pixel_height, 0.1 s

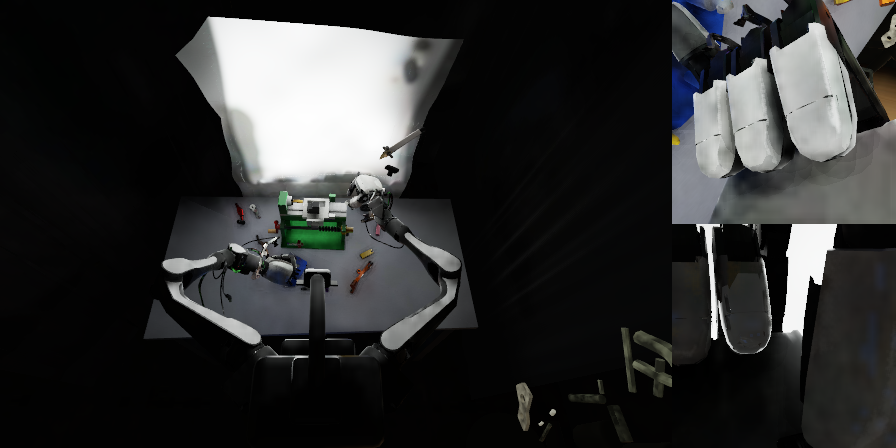R 76 1121 775, -88 45 16, -13 9 -99, 21, tips 40 98 68, 43 51 73, 26 76 4, 40 74 -8, 53 73 -26. L -161 1252 558, -1 96 29, 89 14 -44, 32, tips 36 -103 71, 36 -44 73, 20 -73 12, 33 -72 -2, 47 -71 -16. Camera 1301, 2 86 51, 100 -2 0

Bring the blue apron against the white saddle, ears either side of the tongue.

R349198180500500500506t500500500i500500500m500500500 L286263050499500500468t500505499i500496499
